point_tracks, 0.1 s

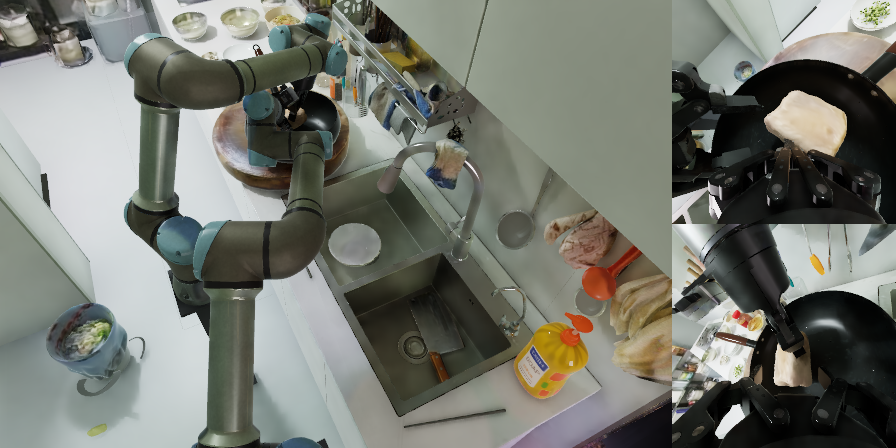R -176 -343 1454, 7 -14 99, 58 81 8, 87. L -142 -349 1502, -29 72 63, 28 -57 77, 0. Camera 1334, 0 -62 -79
0: (272.4, 111.6, 1.336)
1: (270.1, 101.1, 1.450)
2: (290.1, 129.3, 1.459)
10: (301.6, 83.4, 1.426)
11: (293.6, 115.7, 1.509)
12: (291.4, 118.1, 1.494)

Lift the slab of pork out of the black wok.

0: (273.2, 113.6, 1.347)
1: (271.0, 103.3, 1.462)
2: (291.2, 131.1, 1.469)
10: (301.6, 83.4, 1.426)
11: (293.5, 115.7, 1.509)
12: (291.3, 118.0, 1.494)
